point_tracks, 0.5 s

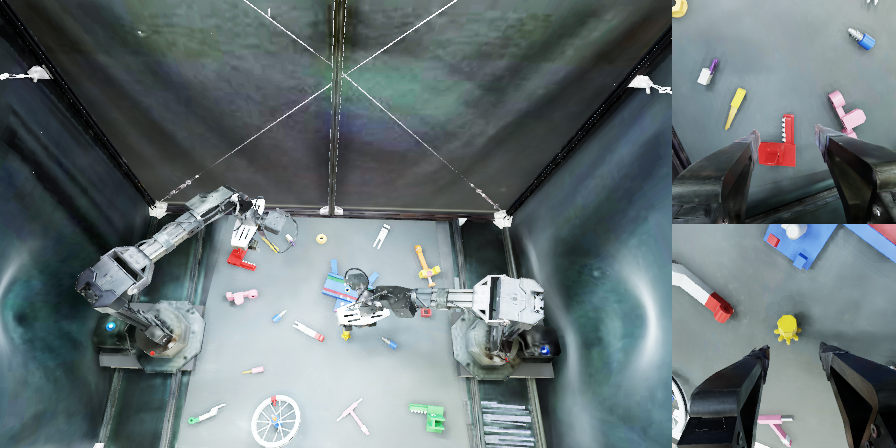R 47 302 1192, -29 51 81, 93 -6 37, 36. L -220 50 1168, 21 56 80, -25 82 -51, 44. Camera 1269, 3 -43 -90
0: (366.5, 313.2, 1.095)
1: (343.3, 328.5, 1.181)
2: (360.8, 325.6, 1.202)
10: (243.2, 217.6, 1.072)
11: (255.5, 251.0, 1.152)
12: (263.3, 232.1, 1.184)

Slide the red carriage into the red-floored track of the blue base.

0: (366.4, 313.2, 1.095)
1: (343.2, 328.5, 1.181)
2: (360.9, 325.6, 1.202)
10: (240.9, 215.4, 1.144)
11: (244.6, 248.7, 1.219)
12: (253.7, 232.5, 1.256)
